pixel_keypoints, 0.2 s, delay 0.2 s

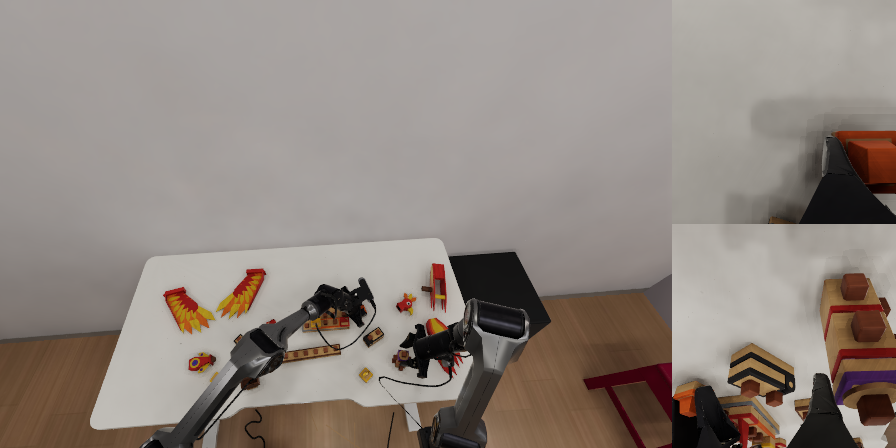R 206 393 958, -51 49 71, -12 77 -63, 46. L 88 299 1111, 47 41 78, 36 72 -59, 31. Camera 1073, -1 -63 -77

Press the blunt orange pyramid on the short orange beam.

R598681493569675497569713491 L505604449524621460521612444
